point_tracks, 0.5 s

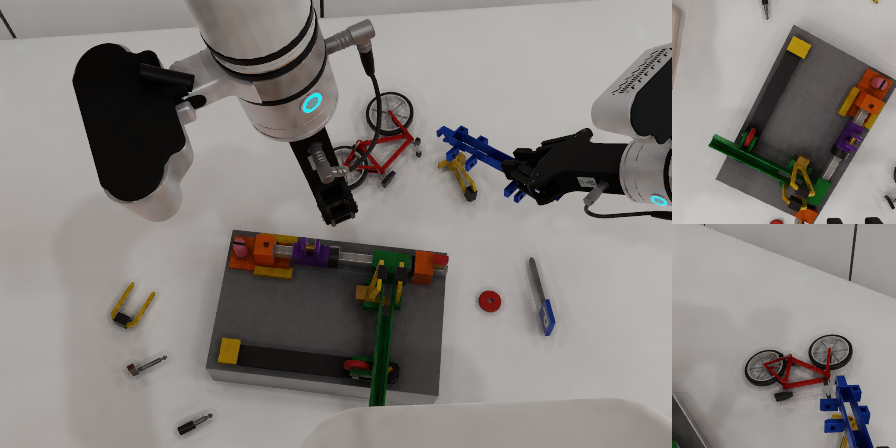R 184 -60 741, -53 -10 84, 69 -62 36, 14. L -2 -20 568, 17 38 91, -36 -83 42, 18. Camera 753, 0 -43 -91
0: (622.4, 168.6, 0.639)
1: (509.6, 174.1, 0.735)
2: (529.9, 154.1, 0.747)
10: (299.1, 116.9, 0.459)
11: (324.6, 177.7, 0.576)
12: (342.3, 218.5, 0.560)

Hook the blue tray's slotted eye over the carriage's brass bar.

0: (603.2, 141.8, 0.605)
1: (487.9, 176.7, 0.696)
2: (494.4, 160.0, 0.705)
10: (299.4, 116.9, 0.459)
11: (324.6, 177.7, 0.576)
12: (342.3, 218.5, 0.560)
